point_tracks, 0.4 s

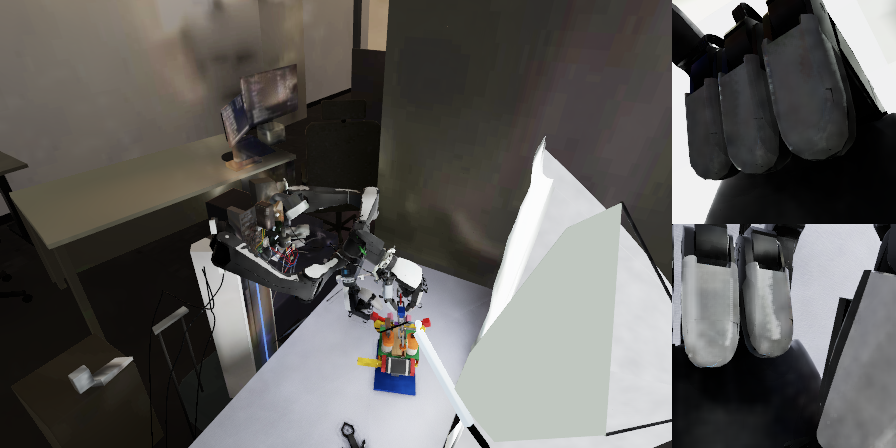R 147 315 1406, 57 58 -59, 26 -80 -54, 30, tips 33 102 75, 35 47 79, 22 77 10, 38 76 -3, 52 74 -17. L 194 254 1167, -7 99 -15, 100 6 -8, 21, tips 33 -91 73, 34 -44 75, 21 -71 12, 35 -70 -1, 51 -70 -13. Camera 1092, 0 -85 -53
0: (356.9, 289.2, 1.476)
1: (374.7, 316.5, 1.419)
2: (379.0, 307.1, 1.393)
3: (0.033, 0.102, 0.075)
4: (0.035, 0.047, 0.079)
5: (0.022, 0.077, 0.010)
6: (0.038, 0.076, -0.003)
7: (0.052, 0.074, -0.017)
10: (402.8, 268.7, 1.185)
11: (408.0, 309.6, 1.166)
12: (394.3, 308.6, 1.169)
13: (0.033, -0.091, 0.073)
14: (0.034, -0.044, 0.075)
15: (0.021, -0.071, 0.012)
16: (0.035, -0.070, -0.001)
17: (0.051, -0.070, -0.013)

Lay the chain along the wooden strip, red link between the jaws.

0: (356.9, 289.2, 1.476)
1: (374.4, 317.0, 1.421)
2: (379.3, 306.6, 1.391)
10: (404.3, 271.9, 1.182)
11: (404.8, 312.7, 1.164)
12: (398.0, 312.0, 1.166)
16: (0.036, -0.070, -0.001)
